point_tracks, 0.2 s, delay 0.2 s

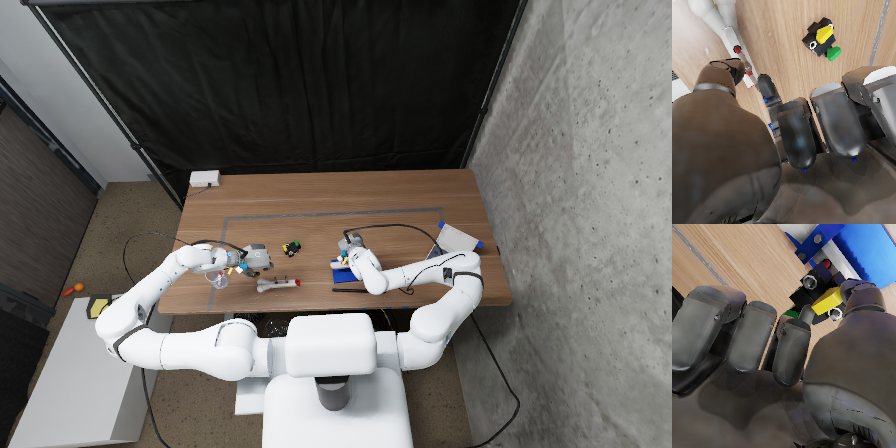R 55 132 1386, 27 49 83, 6 85 -52, 32, tips -63 -142 233, -60 -183 233, -30 -144 134, -9 -147 131, 10 -154 123. L -285 183 1347, -16 36 92, 80 -50 33, 16, tips -58 154 221, -57 179 223, -30 153 127, -9 155 123, 10 161 115. Camera 1392, -1 -54 -84
0: (342.2, 243.8, 1.286)
1: (349.4, 251.4, 1.399)
2: (350.5, 263.3, 1.372)
3: (-0.063, -0.142, 0.233)
4: (-0.060, -0.183, 0.233)
5: (-0.030, -0.144, 0.134)
6: (-0.009, -0.147, 0.131)
7: (0.010, -0.154, 0.123)
10: (260.7, 263.6, 1.237)
11: (265.9, 268.9, 1.353)
12: (257.7, 274.1, 1.341)
13: (-0.058, 0.154, 0.221)
14: (-0.057, 0.179, 0.223)
15: (-0.030, 0.153, 0.127)
16: (-0.009, 0.155, 0.123)
17: (0.010, 0.161, 0.115)

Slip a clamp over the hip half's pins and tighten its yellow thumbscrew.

0: (344.1, 239.8, 1.267)
1: (351.1, 247.7, 1.380)
2: (352.3, 260.2, 1.352)
10: (261.3, 263.7, 1.236)
11: (266.6, 268.9, 1.353)
12: (258.1, 274.3, 1.340)
13: (-0.058, 0.155, 0.221)
